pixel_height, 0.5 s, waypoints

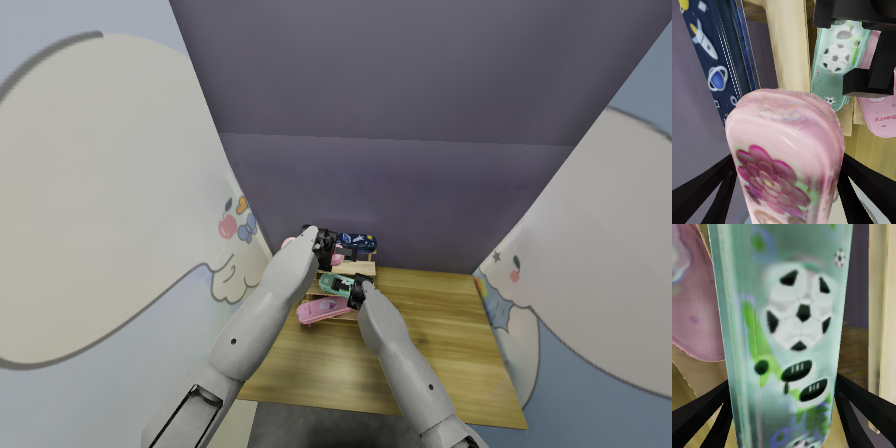R 79 798 452, 2 85 52, 32 -50 81, 78. L -37 605 485, 10 88 47, -21 48 -85, 78. Base. Camera 932, -1 69 72, 100 1 0

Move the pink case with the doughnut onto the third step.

R359291134499501500512 L327254327500501500460 B500500500
